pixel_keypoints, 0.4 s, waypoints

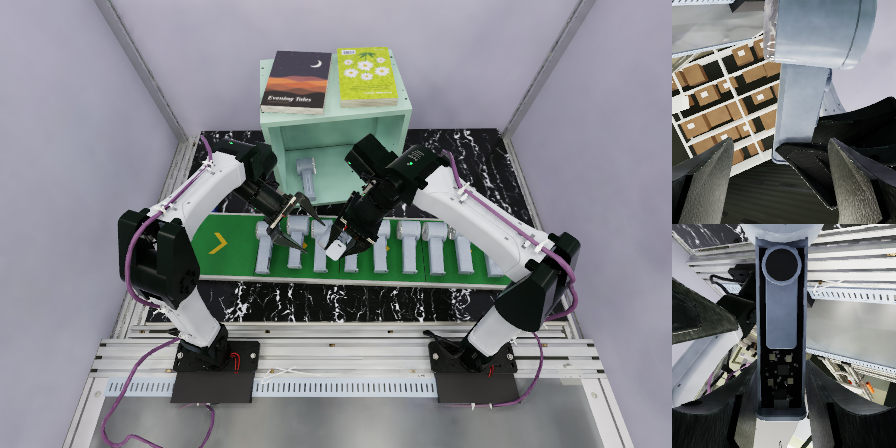R 0 49 664, -51 52 68, 79 60 12, 30. L -53 25 692, 75 58 31, 61 -79 2, 65. Camera 853, -1 -51 -86

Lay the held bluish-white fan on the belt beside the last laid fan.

R532495496495541492503551486 L431468499489493498463543498
